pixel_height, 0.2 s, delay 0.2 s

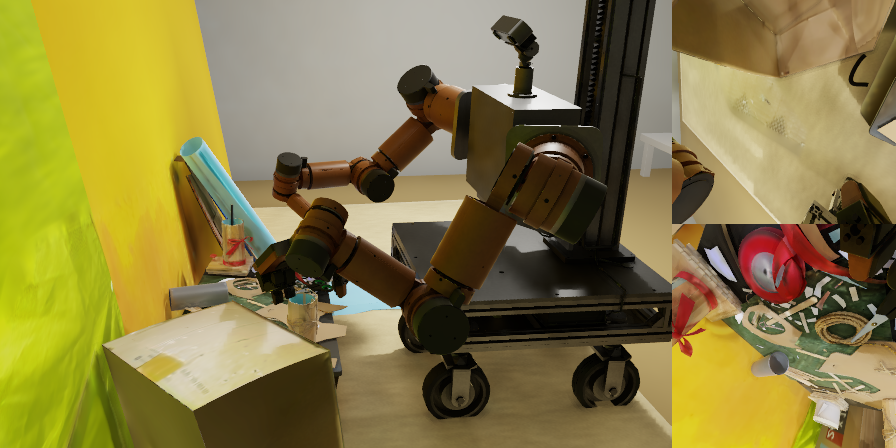R -56 877 1962, -60 68 -43, -43 18 88, 97, tips -94 -63 158, -137 -164 150, -114 -185 147, -38 -90 42, -19 -109 35. L -40 727 1492, 54 80 -26, -79 59 19, 151, tips -95 46 167, -181 205 114, -158 229 110, -37 91 42, -19 109 34. Camera 911, 0 34 94, 100 0 0

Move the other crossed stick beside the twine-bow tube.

R317276029500500500499i500500500m500500500r500500500l500500500 L318299184500500500499t501500500i500500500m500500499r500500500l500500500
